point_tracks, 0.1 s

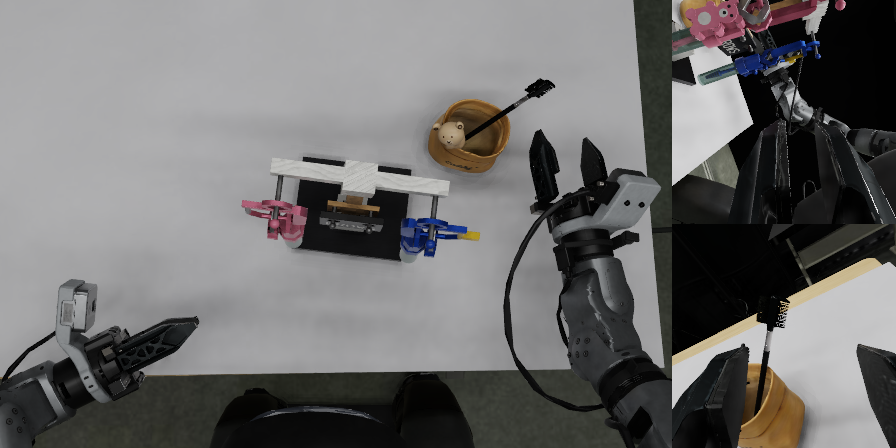R 242 -84 939, -11 -93 34, 87 7 49, 60. L -145 100 856, 90 -44 0, 5 10 -99, 16. Camera 1028, 0 -18 -98
0: (587.5, 251.4, 0.898)
1: (535.5, 140.3, 0.920)
2: (591.4, 148.9, 0.958)
10: (75.2, 382.0, 0.855)
11: (184.6, 331.6, 0.838)
12: (188.8, 323.6, 0.873)

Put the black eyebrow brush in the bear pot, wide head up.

0: (599.3, 253.0, 0.898)
1: (548.5, 141.2, 0.920)
2: (604.4, 151.5, 0.959)
10: (75.1, 381.8, 0.855)
11: (184.5, 331.5, 0.838)
12: (188.8, 323.5, 0.873)
